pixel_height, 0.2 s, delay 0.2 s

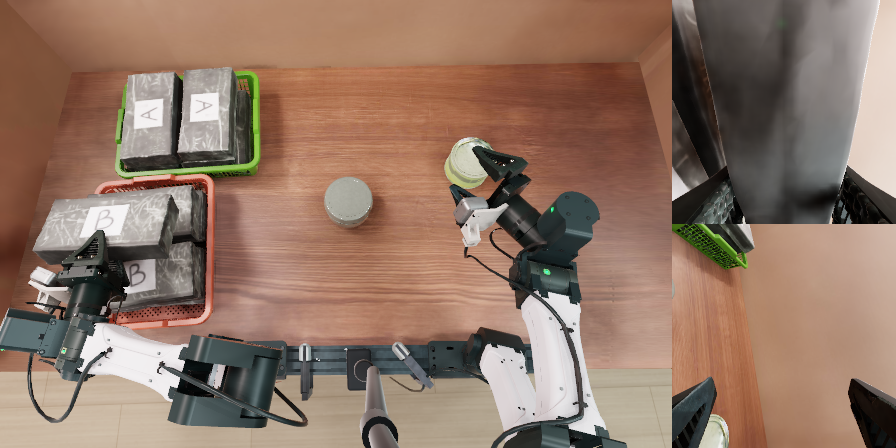R 216 635 299, -59 14 79, 20 -93 31, 88. L -425 675 180, -8 27 96, -1 -96 27, 48. Camera 913, -2 95 31, 100 2 0

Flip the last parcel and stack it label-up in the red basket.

R467172278 L120246204498496498456
